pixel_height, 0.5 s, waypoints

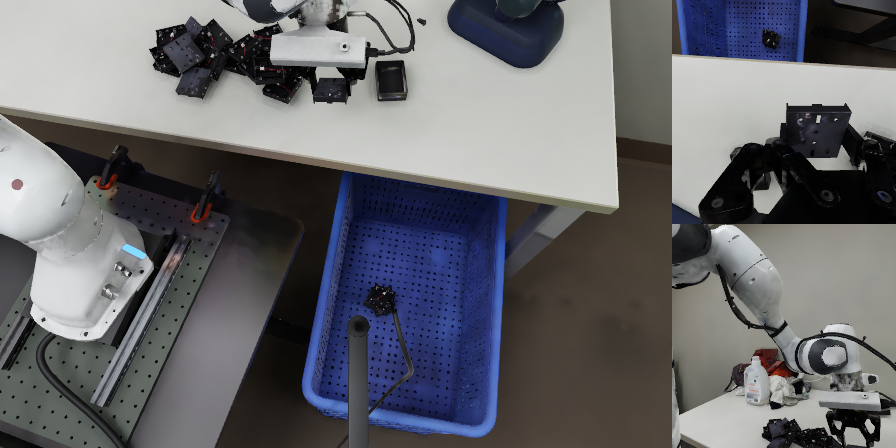R -8 702 552, 9 99 -9, -99 10 13, 58. Camera 831, 0 92 39, 100 0 0

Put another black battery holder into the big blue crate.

R408186113511599505460
